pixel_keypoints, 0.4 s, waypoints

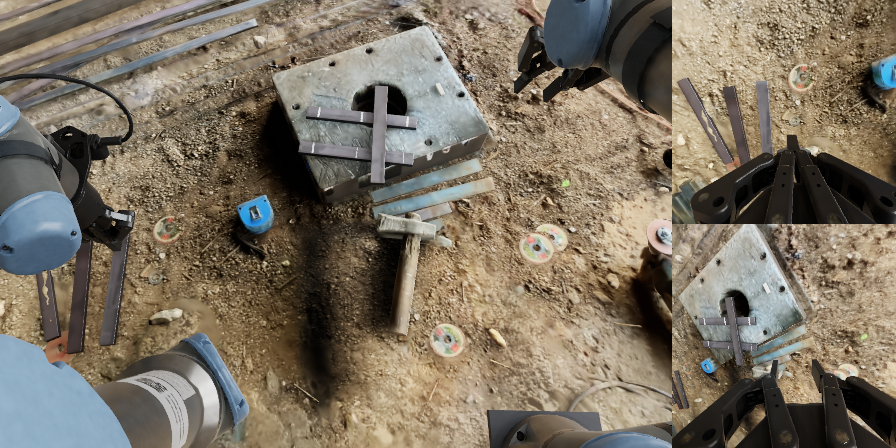R 297 -203 686, -25 33 91, 96 21 18, 44. L -353 30 732, 4 43 90, 100 -6 -1, 0. Camera 748, -1 -38 -93

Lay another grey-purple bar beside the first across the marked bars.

R758213500677289499716308501 L230505529287550525252554524
